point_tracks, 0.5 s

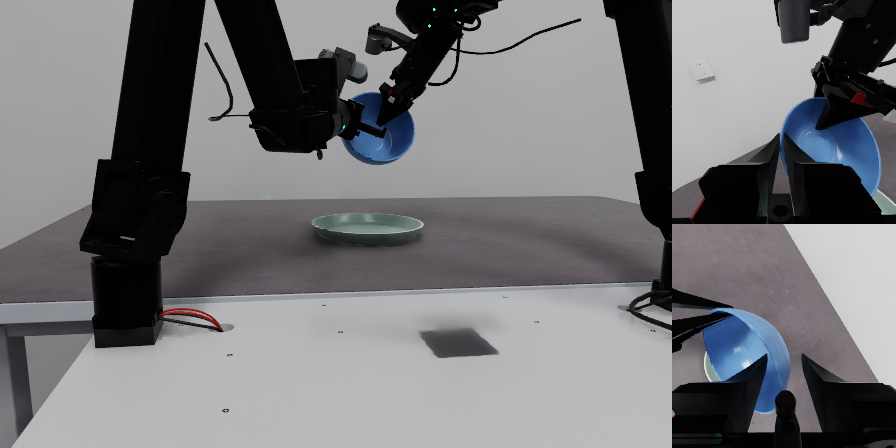R 92 -195 939, -45 65 62, 38 -49 79, 46. L 13 -193 892, 22 -30 93, 92 38 -10, 6. Camera 196, 1 -98 -19
0: (423.1, 60.5, 0.865)
1: (380.9, 122.5, 0.913)
2: (392.0, 110.5, 0.965)
10: (326.8, 119.9, 0.781)
11: (350.5, 114.4, 0.891)
12: (336.6, 109.0, 0.893)

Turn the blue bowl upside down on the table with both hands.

0: (422.6, 60.9, 0.865)
1: (384.4, 118.7, 0.931)
2: (388.3, 114.5, 0.949)
10: (326.7, 119.9, 0.781)
11: (348.8, 113.8, 0.891)
12: (338.1, 109.7, 0.893)
